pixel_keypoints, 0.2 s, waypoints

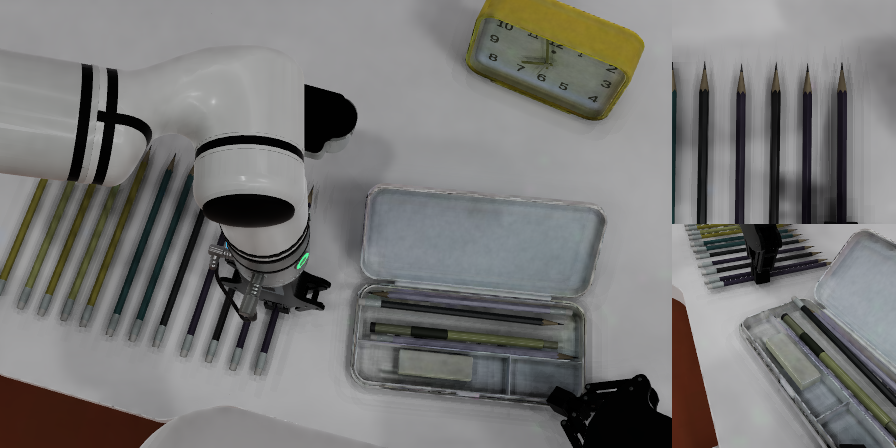R 189 149 718, -59 -21 78, 60 -75 26, 0. L -51 67 758, 0 33 95, 97 24 -9, 6. Camera 752, 0 -33 -94

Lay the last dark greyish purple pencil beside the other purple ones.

R852852500718779500730750500 L433559505454620505431611504
